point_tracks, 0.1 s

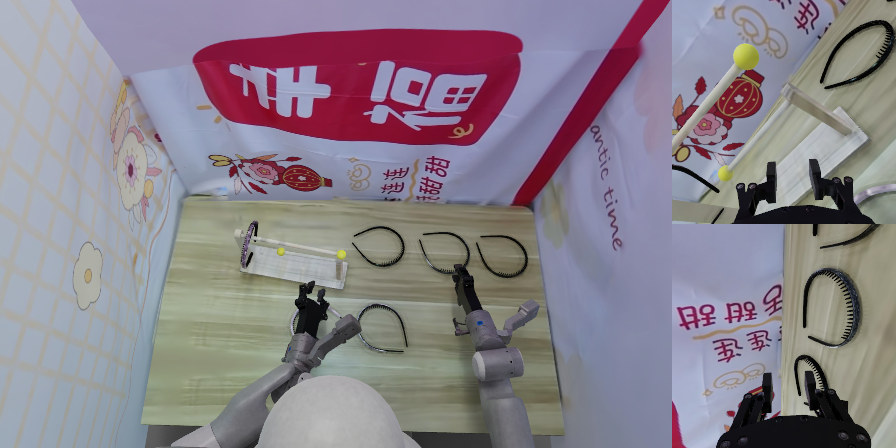R 296 123 1183, -11 -62 77, 5 77 63, 31. L -49 163 1187, 16 -72 68, 63 60 49, 31. Camera 1258, 0 -42 -91
0: (474.9, 312.9, 1.090)
1: (459.7, 267.4, 1.167)
2: (457.5, 282.3, 1.199)
10: (306.1, 334.2, 1.105)
11: (322.6, 296.8, 1.200)
12: (309.0, 285.5, 1.175)

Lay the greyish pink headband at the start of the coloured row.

0: (474.7, 313.0, 1.090)
1: (459.7, 267.4, 1.167)
2: (457.4, 282.3, 1.199)
10: (290.9, 336.8, 1.103)
11: (307.0, 296.2, 1.193)
12: (289.4, 287.8, 1.171)
